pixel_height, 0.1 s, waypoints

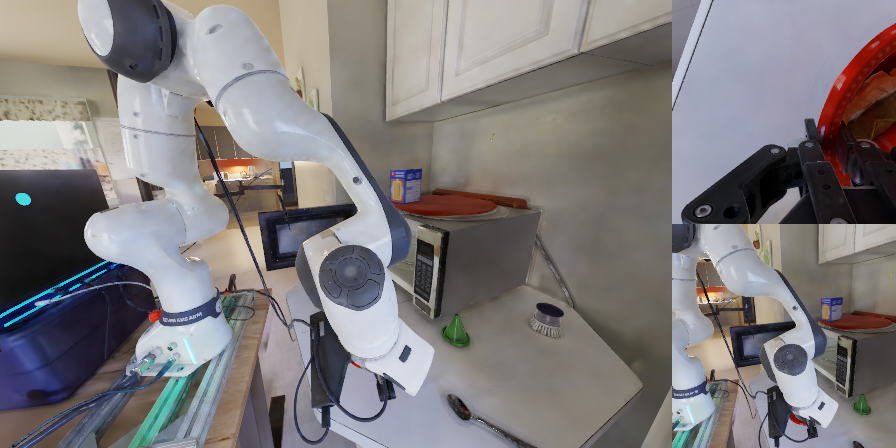R 79 412 347, 19 87 45, -13 -43 89, 18. Camera 493, -1 28 96, 100 4 0

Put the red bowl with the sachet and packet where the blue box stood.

R381378053497499499482
